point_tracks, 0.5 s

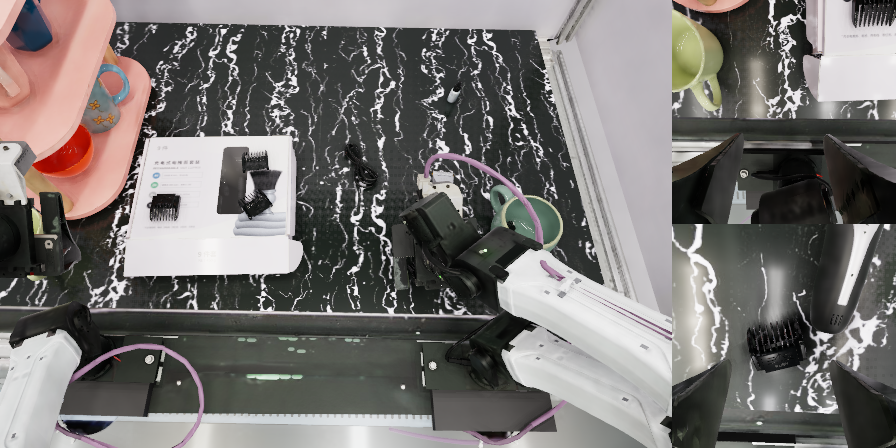R 156 78 730, -3 -5 100, 100 -9 2, 80. L -395 37 591, 0 -15 99, 100 1 0, 64. Camera 724, 1 -45 -90
0: (448.3, 283.3, 0.610)
1: (399.0, 272.5, 0.729)
2: (457.2, 267.1, 0.731)
10: (-23.4, 273.3, 0.472)
11: (79.2, 251.1, 0.591)
12: (17.9, 250.4, 0.591)

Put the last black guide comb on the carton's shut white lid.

0: (440.7, 289.2, 0.634)
1: (394.0, 273.9, 0.753)
2: (450.8, 270.5, 0.755)
10: (-23.6, 273.2, 0.472)
11: (79.2, 251.0, 0.591)
12: (17.5, 250.3, 0.591)
